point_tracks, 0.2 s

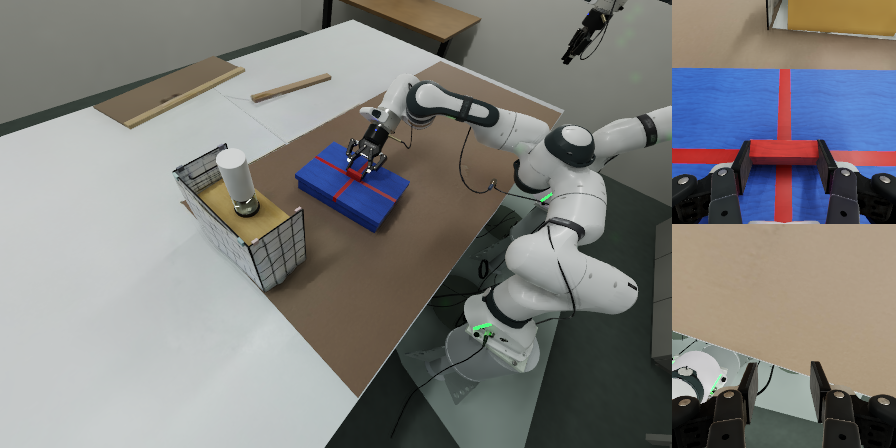R 948 -677 1097, -11 58 81, 37 -73 57, 40. L 67 -175 907, -49 86 11, -83 -50 25, 57. Camera 717, 11 -58 -81
0: (592.6, 24.8, 1.000)
1: (567.6, 62.0, 1.080)
2: (565.7, 56.5, 1.115)
10: (373.5, 140.9, 0.894)
11: (346.1, 167.5, 0.917)
12: (365.2, 177.8, 0.898)

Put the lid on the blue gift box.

0: (592.7, 24.8, 1.000)
1: (567.6, 62.0, 1.080)
2: (565.7, 56.5, 1.115)
10: (374.0, 141.5, 0.895)
11: (351.4, 170.6, 0.912)
12: (360.6, 175.6, 0.903)
